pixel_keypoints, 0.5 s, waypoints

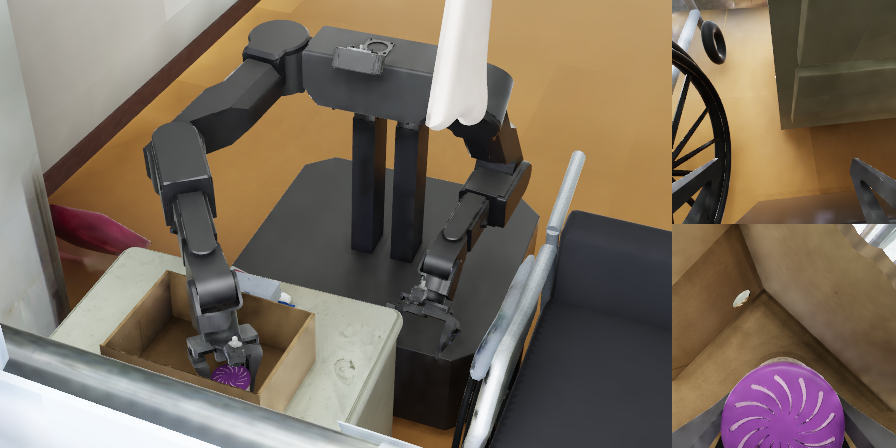R -164 260 1630, 14 96 23, -94 21 -28, 59. L 153 238 2040, -34 93 -15, -90 -27 35, 99. Base. Camera 1230, 0 -79 -61

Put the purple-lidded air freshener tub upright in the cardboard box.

R390645503426742503381760503 B500500500
